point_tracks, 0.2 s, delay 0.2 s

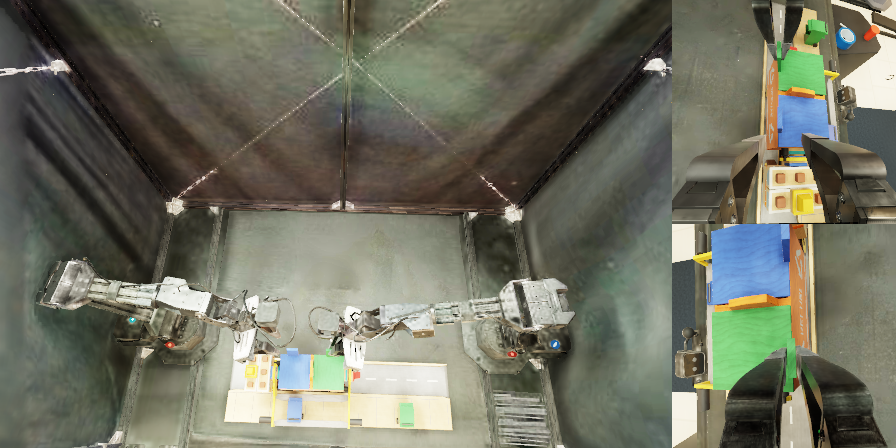R -11 325 1011, -57 53 62, 2 -75 66, 6. L -147 293 971, 62 53 57, -3 75 -66, 33. Camera 1240, 0 -44 -90
0: (360.4, 334.3, 0.936)
1: (331.6, 355.9, 1.003)
2: (331.8, 346.2, 1.020)
10: (238.7, 324.3, 0.902)
11: (274.7, 353.6, 0.953)
12: (277.5, 333.3, 0.988)

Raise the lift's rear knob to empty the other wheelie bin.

0: (359.3, 332.6, 0.932)
1: (328.8, 358.3, 0.989)
2: (329.5, 340.3, 1.021)
10: (239.5, 324.7, 0.903)
11: (275.1, 354.0, 0.955)
12: (277.9, 334.0, 0.989)
